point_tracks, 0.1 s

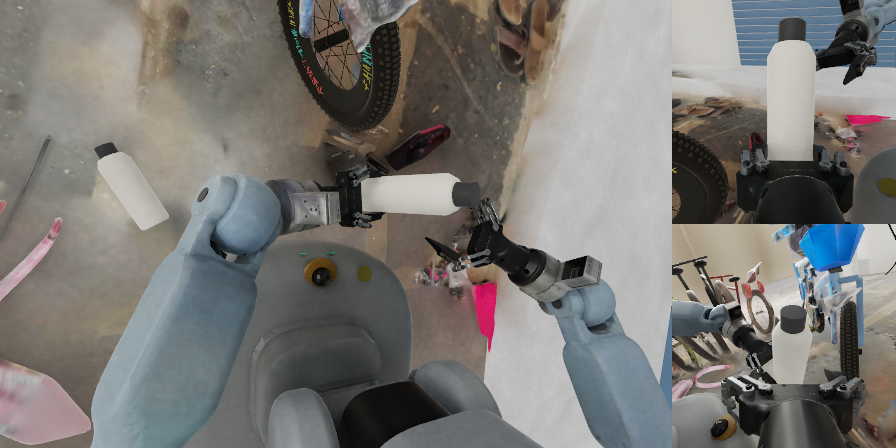R 173 -20 522, -86 -51 -3, 47 -80 36, 104. L 90 -57 569, 70 -16 70, 6 99 16, 64. Camera 836, 37 11 -92
0: (495.1, 248.0, 0.525)
1: (423.4, 242.0, 0.499)
2: (448.5, 185.3, 0.544)
10: (339.8, 200.1, 0.486)
11: (384.7, 215.8, 0.576)
12: (383.1, 171.1, 0.563)

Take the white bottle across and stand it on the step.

0: (488.2, 239.4, 0.516)
1: (414.9, 233.0, 0.490)
2: (440.6, 176.3, 0.536)
10: (339.8, 200.1, 0.486)
11: (384.3, 205.1, 0.573)
12: (383.6, 182.2, 0.566)
